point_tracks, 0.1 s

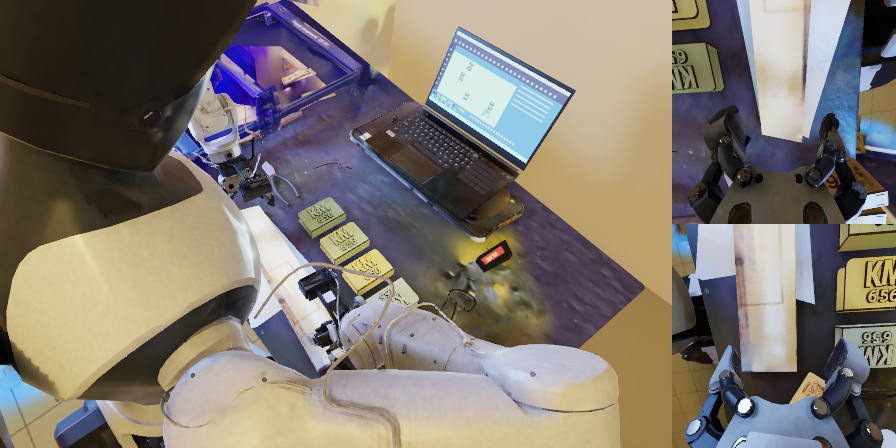R -2 203 921, -29 11 95, 85 -43 30, 119. L -207 -24 1076, 26 85 46, -85 43 -31, 102. Camera 915, 0 -59 -81
0: (353.8, 329.4, 0.806)
1: (305.5, 340.1, 0.899)
2: (363.1, 306.2, 0.942)
10: (231.7, 168.6, 1.021)
11: (226.3, 224.8, 1.057)
12: (272.7, 203.4, 1.095)

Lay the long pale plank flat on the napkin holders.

0: (347.6, 331.0, 0.804)
1: (300.0, 343.0, 0.896)
2: (358.2, 308.3, 0.940)
10: (231.8, 168.6, 1.021)
11: (226.2, 224.8, 1.057)
12: (272.8, 203.4, 1.095)
